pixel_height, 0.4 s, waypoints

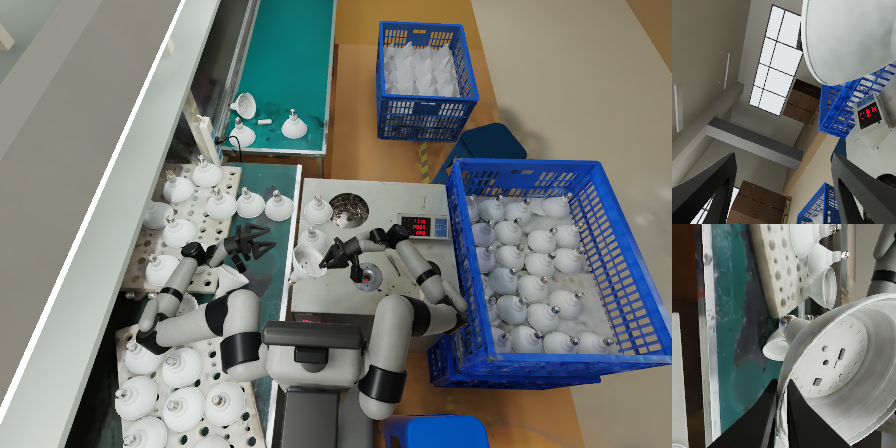R -14 1072 480, -83 44 -34, -48 -88 3, 6. L -180 1025 551, 97 -16 16, 20 93 -30, 60. Camera 1354, 2 86 51, 100 -2 0

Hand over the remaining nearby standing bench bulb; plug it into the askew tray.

R284291253506478476494 L270238329500500500501
